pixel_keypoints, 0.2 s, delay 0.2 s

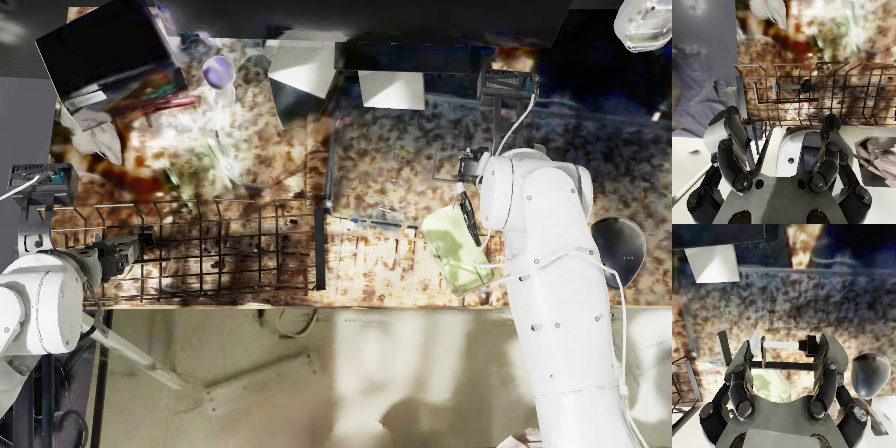R 212 -83 1043, 4 -24 97, 100 8 -2, 86. L -304 32 971, -4 -22 98, 100 -6 3, 100. Camera 1055, 0 -31 -95

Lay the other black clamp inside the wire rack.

R639447496600419496649421497 L198637459282573461181581462
